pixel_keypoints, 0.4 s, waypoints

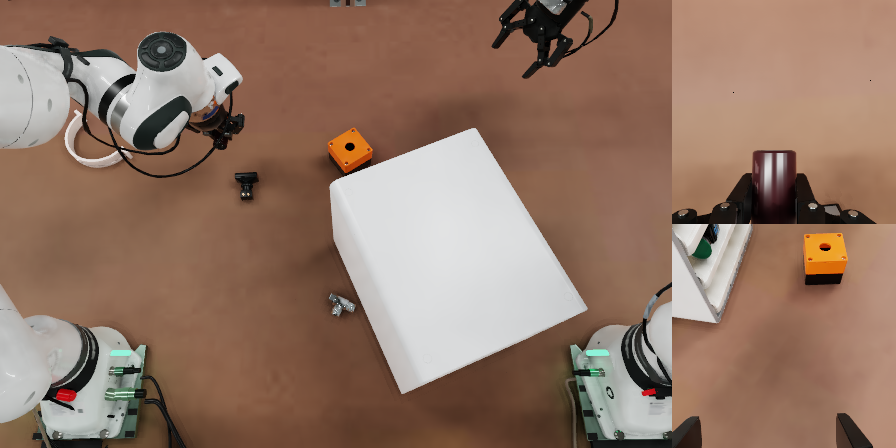R 357 -332 1005, -46 61 65, -55 -77 33, 89. L -248 -196 1055, 3 15 99, 100 4 -3, 31. Camera 1019, -2 -38 -93

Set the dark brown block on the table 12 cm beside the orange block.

R715183500690288499653233501 L436324511452365506445359509
